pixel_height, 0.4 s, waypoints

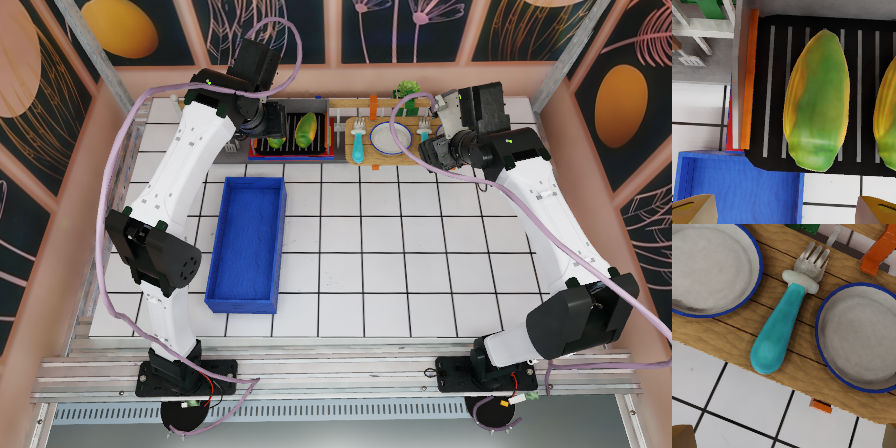R 216 680 553, -10 74 66, 91 -20 36, 70. L -152 671 594, -1 84 54, 100 -2 5, 48. Camera 945, 0 88 48, 100 0 0

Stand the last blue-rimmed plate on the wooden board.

R446141297520511527501 L261126274499500500501
